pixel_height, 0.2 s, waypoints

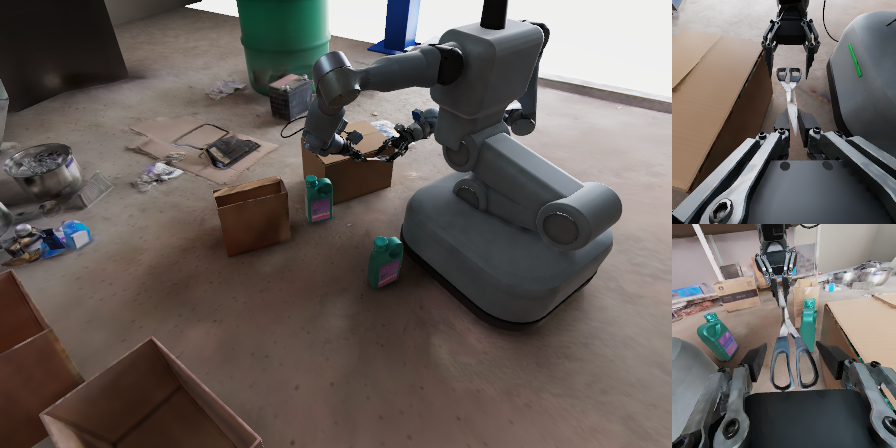R 191 844 1319, -77 30 -57, -57 8 82, 72. L 116 815 1254, 60 65 47, 65 -5 -76, 12. Camera 1105, 0 68 73, 100 0 0

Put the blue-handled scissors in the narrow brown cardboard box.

R382157261500500500501 L365160289499501499488
